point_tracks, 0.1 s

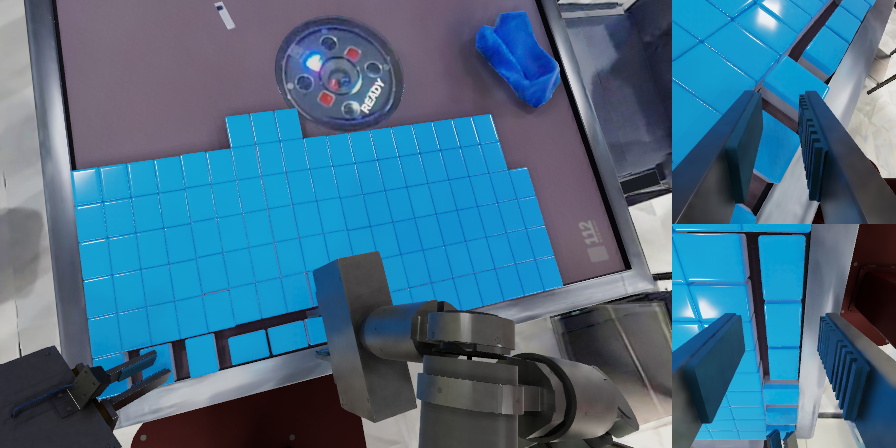R -17 135 535, -33 23 91, 22 96 -17, 41. L -228 181 531, 55 -18 82, 70 63 -33, 20. Camera 653, 18 -21 -96
0: (358.8, 332.6, 0.425)
1: (316.9, 308.6, 0.540)
2: (327.5, 357.7, 0.530)
10: (44.0, 424.8, 0.433)
11: (160.3, 382.6, 0.525)
12: (142.3, 358.6, 0.538)

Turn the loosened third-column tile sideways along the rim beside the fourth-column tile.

0: (408.1, 321.0, 0.428)
1: (349.4, 301.3, 0.539)
2: (360.4, 350.1, 0.529)
10: (65.5, 415.1, 0.418)
11: (181.0, 382.9, 0.516)
12: (142.6, 351.1, 0.538)
